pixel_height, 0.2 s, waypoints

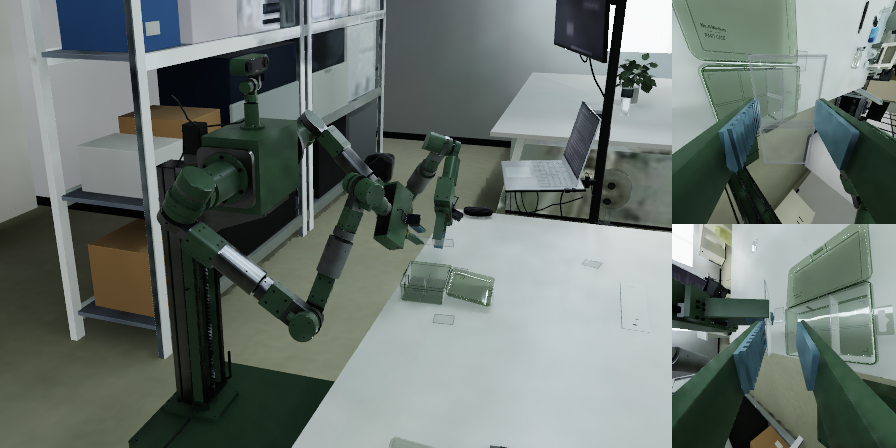R 214 651 1697, 62 63 47, -21 70 -68, 28. L 276 686 1759, -22 71 -67, -19 -70 -69, 48. Base. Camera 822, 0 34 94, 100 0 0

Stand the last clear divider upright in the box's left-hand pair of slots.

R419234174500500499499 L436241136499500501489 B500500500
